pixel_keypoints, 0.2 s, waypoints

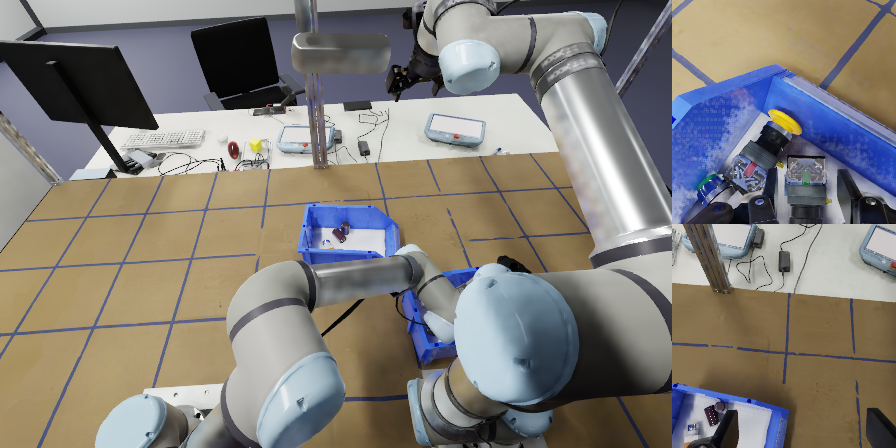R 184 -301 743, 0 19 98, 99 -16 3, 87. L 432 214 875, 41 32 85, 67 53 -52, 43. Camera 915, -3 -66 -75

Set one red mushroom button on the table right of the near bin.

R592256500554314500601304500 L654614515665635510642609515
